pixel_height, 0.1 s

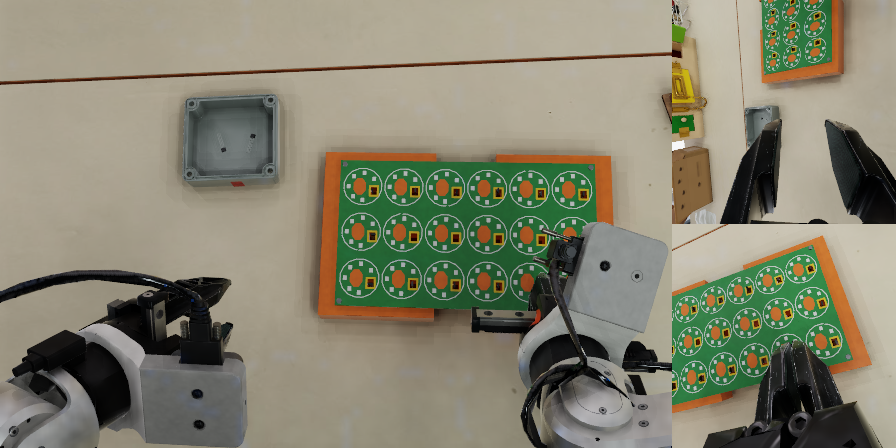R 102 633 123, 2 74 67, 100 1 -4, 1. L -127 566 96, 49 71 51, -7 61 -79, 30. Camera 690, -8 96 26, 100 8 0

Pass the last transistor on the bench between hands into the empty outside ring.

R548287055500500499499 L206319121487484487501
